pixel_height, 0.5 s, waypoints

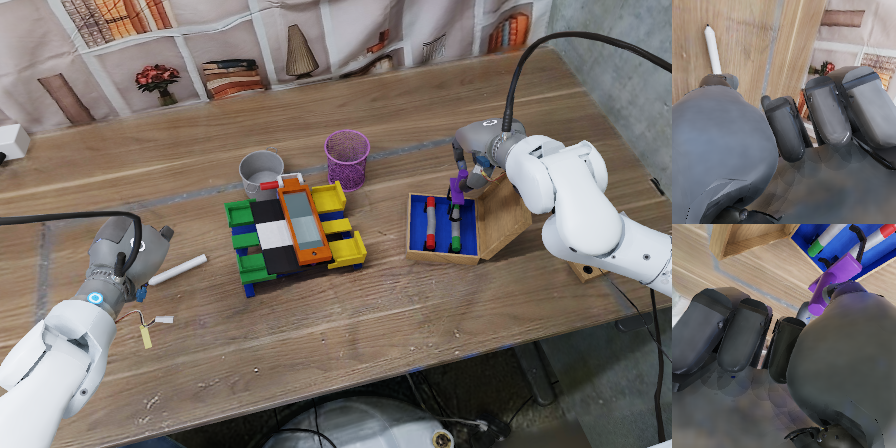R 216 701 562, 1 100 6, -8 7 -99, 13, tips -31 -158 224, -28 -178 225, -10 -145 131, 11 -149 125, 27 -153 115. L -291 694 399, -37 84 39, 21 -34 92, 33, tips -29 144 235, -29 185 235, -4 146 139, 19 148 135, 33 153 123. Camera 875, 0 83 55, 100 0 0

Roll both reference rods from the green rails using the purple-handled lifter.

R457184154500501500487t500500500i500500500l500500500 L146258182500500500501t500500500i500499500r500500500
